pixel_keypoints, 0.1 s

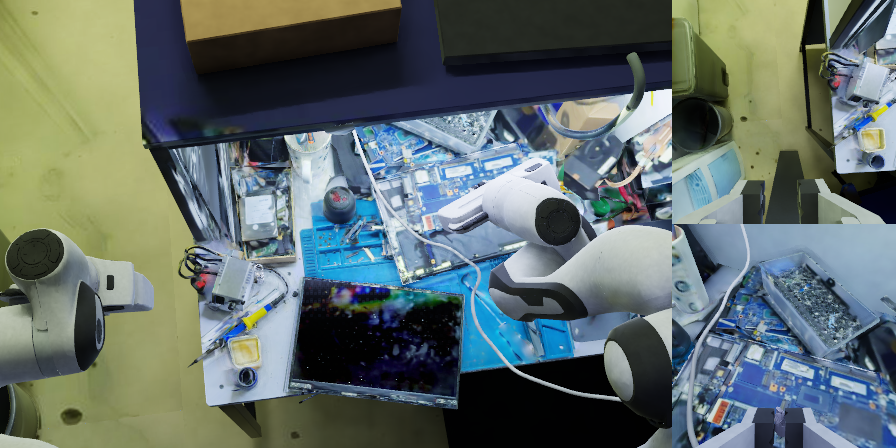R 254 -61 1477, -24 -21 95, 87 -48 11, 6. L -371 131 1274, -3 34 94, 100 -6 5, 19. Camera 1548, 0 -33 -94

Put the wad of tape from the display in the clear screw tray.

R661404541625384535636378536 L237597500273626500245629500
